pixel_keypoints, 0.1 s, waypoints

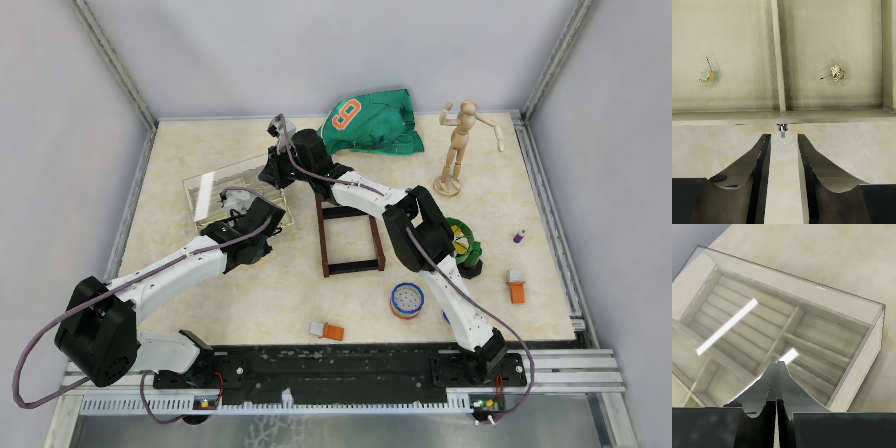R -187 -126 1035, -84 -21 50, 53 -47 71, 0. L -200 49 970, -22 -18 96, 93 -33 16, 19. Camera 952, -3 -50 -87

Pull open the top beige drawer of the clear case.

R465446515428441522433437522 L418550502422528501410534502
